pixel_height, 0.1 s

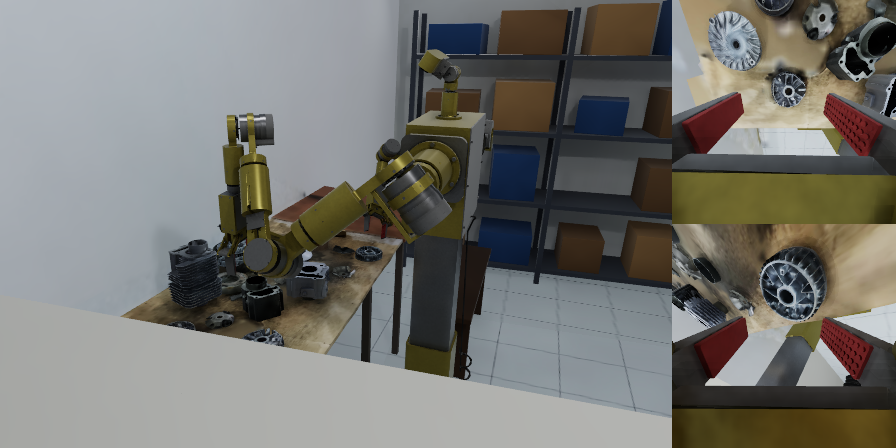R 148 682 1759, -13 71 -69, 79 50 36, 77. L -236 530 1136, 0 100 1, 37 -1 93, 83. Camera 773, 0 34 94, 100 0 0

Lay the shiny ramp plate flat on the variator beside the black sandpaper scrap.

R370236093508507477506 L242267243500500500500
